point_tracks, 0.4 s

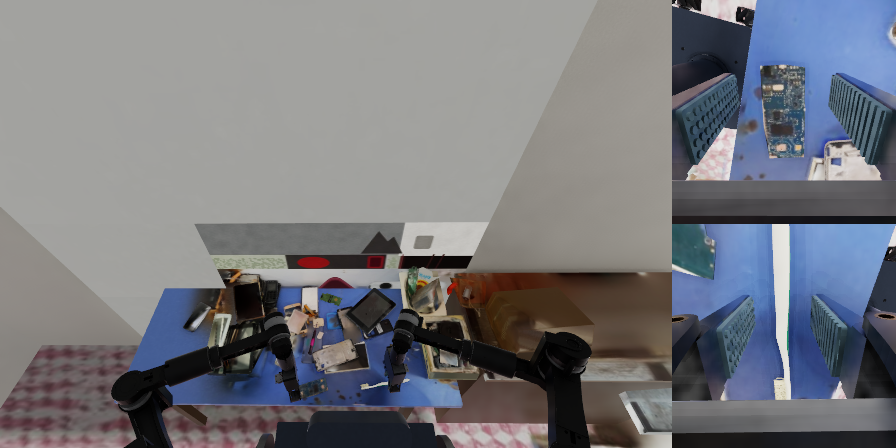R 197 578 1155, 2 69 72, 14 71 -69, 39. L -145 575 1112, 2 69 72, -23 -70 67, 61. Camera 1278, -2 -69 -72
0: (393.2, 369.1, 1.068)
1: (387.4, 372.3, 1.175)
2: (391.5, 389.4, 1.134)
10: (291.0, 374.4, 1.025)
11: (293.4, 374.2, 1.139)
12: (296.8, 398.3, 1.084)

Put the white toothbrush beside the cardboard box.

0: (393.4, 369.7, 1.071)
1: (387.5, 372.5, 1.179)
2: (391.8, 390.2, 1.137)
10: (291.1, 374.4, 1.025)
11: (293.4, 373.9, 1.140)
12: (296.9, 398.5, 1.084)
